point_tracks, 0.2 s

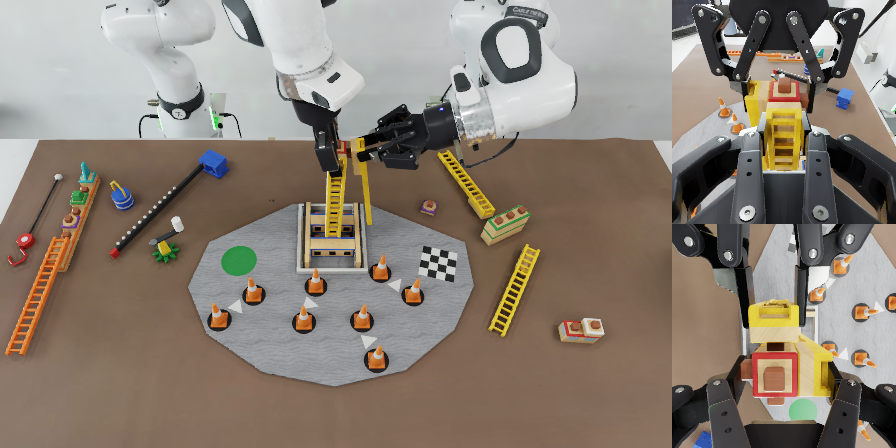R -1 -115 856, 22 58 79, 1 81 -59, 67. L 49 -132 845, -94 23 27, -3 -81 58, 31. Camera 890, 3 -59 -81
0: (319.0, 107.7, 0.761)
1: (335.2, 142.1, 0.882)
2: (335.7, 177.6, 0.830)
10: (431.2, 129.7, 0.813)
11: (362.9, 138.5, 0.860)
12: (364.8, 159.5, 0.830)

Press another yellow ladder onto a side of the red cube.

0: (319.9, 107.5, 0.762)
1: (336.8, 149.3, 0.871)
2: (337.2, 168.9, 0.842)
10: (426.0, 134.3, 0.819)
11: (360.9, 151.2, 0.866)
12: (361.4, 159.7, 0.854)
